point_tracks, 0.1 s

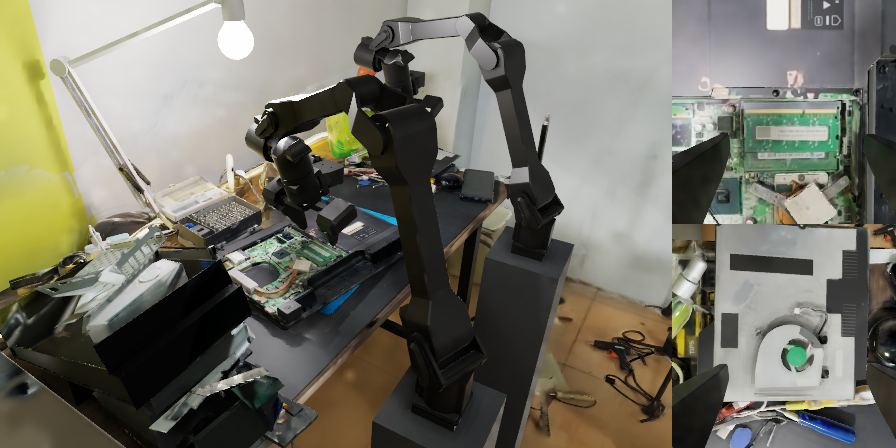R 169 -234 1297, 24 65 72, 81 28 -52, 79. L -34 15 981, 23 71 66, 71 35 -62, 75. Camera 594, 0 -86 -51
0: (398.5, 85.3, 1.210)
1: (388.5, 123.2, 1.322)
2: (424.4, 131.0, 1.271)
10: (299.5, 181.9, 0.902)
11: (336.1, 241.7, 0.952)
12: (300.2, 223.1, 1.011)

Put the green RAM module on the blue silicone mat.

0: (398.5, 83.1, 1.209)
1: (388.4, 121.4, 1.321)
2: (424.6, 129.0, 1.269)
10: (299.6, 182.0, 0.902)
11: (336.3, 241.9, 0.952)
12: (300.2, 223.2, 1.011)
